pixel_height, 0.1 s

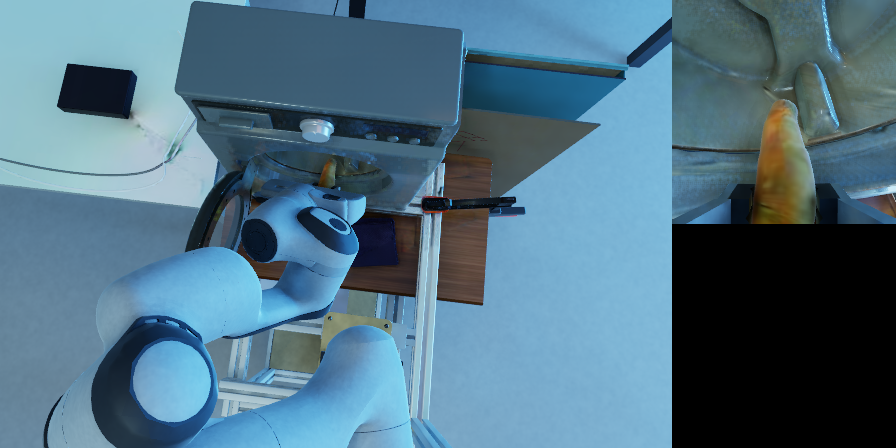R -26 936 250, 33 80 50, 94 -24 -24, 32. Camera 1081, 0 98 19, 100 0 0

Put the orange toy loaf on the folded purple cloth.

R323214134502518505498
